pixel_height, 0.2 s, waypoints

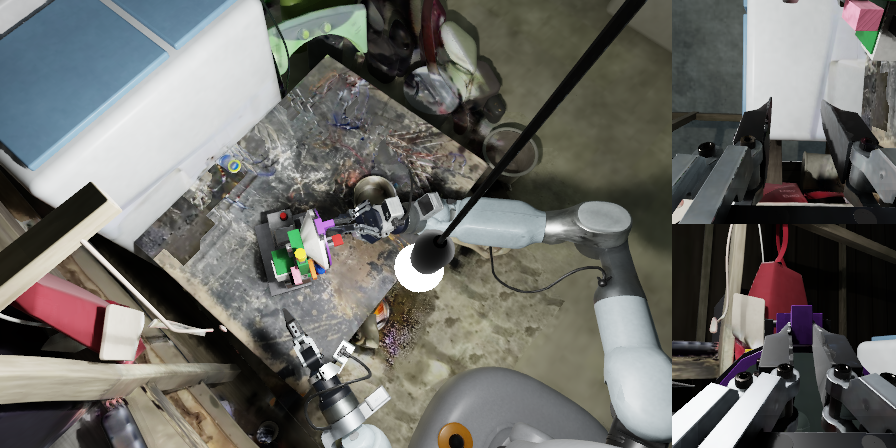R -12 787 271, -81 -53 -26, -29 -2 96, 12. L -98 857 106, -53 1 85, 2 100 0, 31. Camera 1099, 0 94 33, 100 0 0

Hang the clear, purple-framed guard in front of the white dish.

R330226308499500499514 L287314242500500502501
